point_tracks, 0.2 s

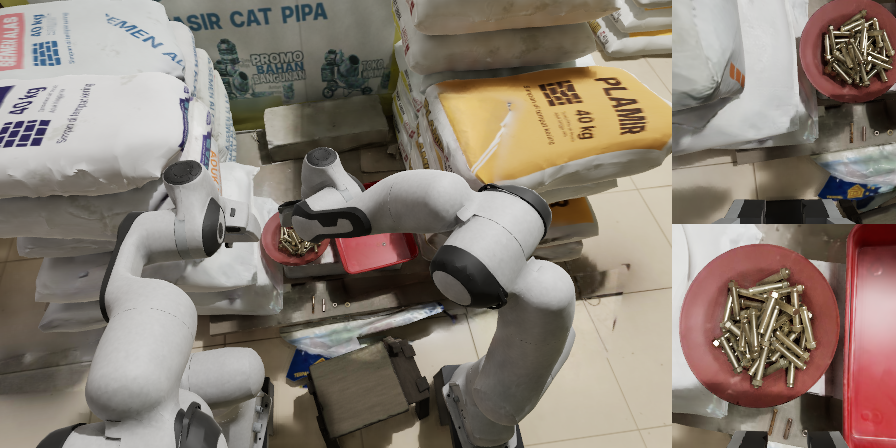R -56 0 1163, -8 53 84, 96 -17 21, 18. L -272 47 993, 2 50 86, 100 -1 -1, 17. Camera 1302, -2 -50 -87
0: (318.2, 199.0, 1.062)
1: (309.5, 225.2, 1.159)
2: (322.8, 222.8, 1.167)
10: (208.0, 217.9, 0.890)
11: (229.9, 243.7, 0.993)
12: (214.4, 243.9, 0.993)

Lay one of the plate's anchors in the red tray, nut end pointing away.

0: (297.8, 209.3, 1.135)
1: (294.4, 232.1, 1.236)
2: (306.6, 228.0, 1.244)
10: (208.0, 218.0, 0.890)
11: (230.1, 243.8, 0.993)
12: (214.3, 244.0, 0.994)
